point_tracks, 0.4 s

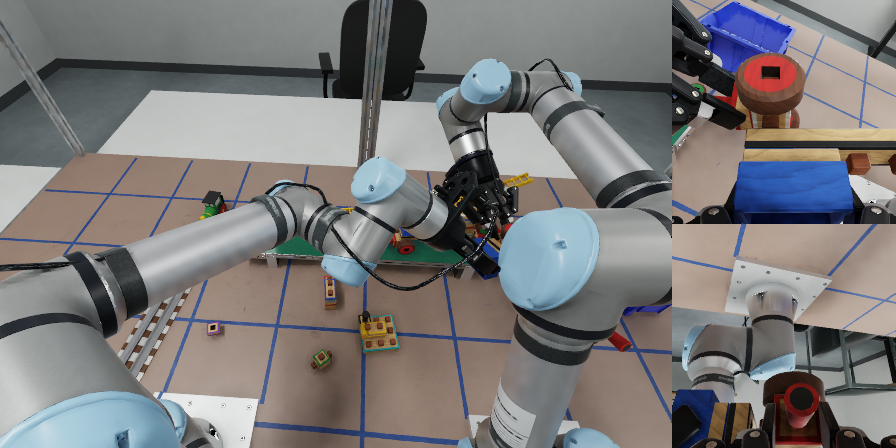R 343 19 721, 27 94 -20, 95 -23 20, 31. L 283 66 669, 75 44 49, 26 49 -83, 64. Camera 897, 1 -67 -74
0: (481.1, 180.0, 0.745)
1: (490.7, 236.1, 0.716)
2: (511.9, 230.3, 0.726)
10: (446.2, 231.5, 0.610)
11: (497.2, 271.6, 0.634)
12: (470.5, 246.4, 0.704)

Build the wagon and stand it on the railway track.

0: (478.3, 180.5, 0.744)
1: (494.5, 234.8, 0.719)
2: (502.8, 232.5, 0.723)
10: (446.3, 231.5, 0.610)
11: (490.4, 265.2, 0.651)
12: (476.4, 252.0, 0.687)
